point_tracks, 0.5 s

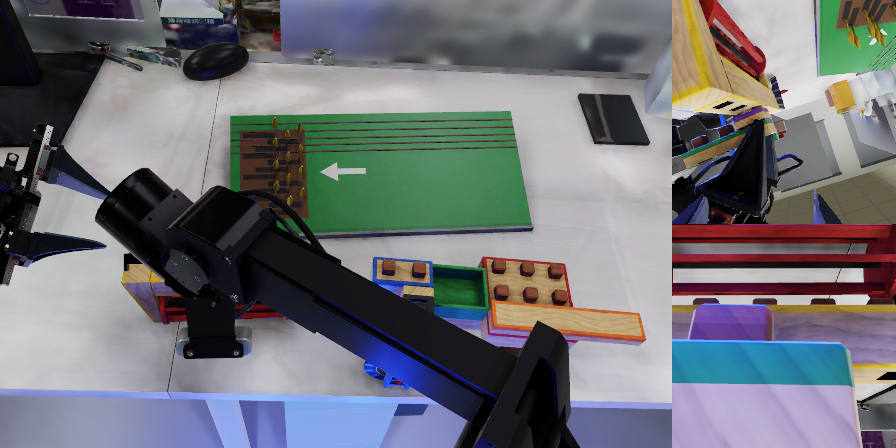R -132 32 666, -10 1 99, -99 1 -10, 31. L -253 -4 631, 84 25 48, 11 -95 30, 51. Camera 700, 5 -57 -82
0: (207.5, 257.8, 0.547)
1: (242.5, 252.0, 0.669)
2: (197.0, 252.6, 0.664)
10: (-26.3, 189.1, 0.574)
11: (108.0, 189.4, 0.642)
12: (92.9, 251.5, 0.620)

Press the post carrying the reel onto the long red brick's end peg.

0: (261.1, 206.1, 0.530)
1: (252.7, 241.4, 0.643)
2: (236.1, 233.3, 0.640)
10: (-23.5, 127.9, 0.503)
11: (130.3, 135.3, 0.557)
12: (105.5, 199.8, 0.578)
